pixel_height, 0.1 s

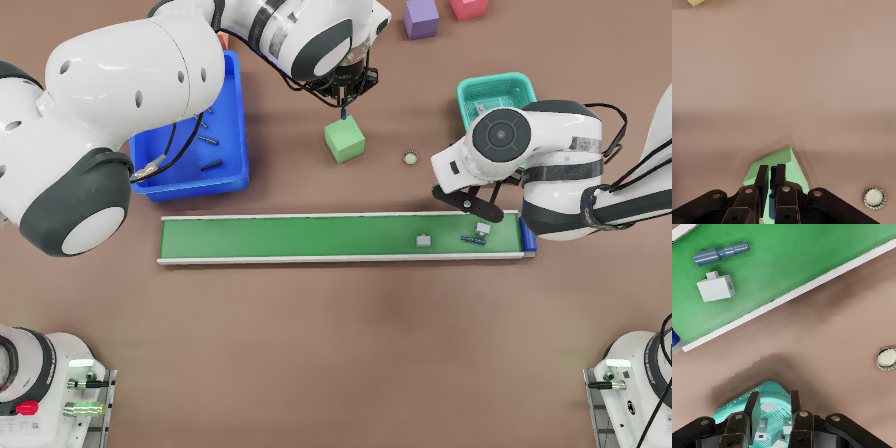R 253 947 449, 16 94 31, -90 2 43, 26. L -3 922 588, -1 100 5, 100 0 3, 8. Camera 1038, -2 94 34, 100 2 0

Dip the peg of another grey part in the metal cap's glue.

R502138096480512514499 L343099115500500500493
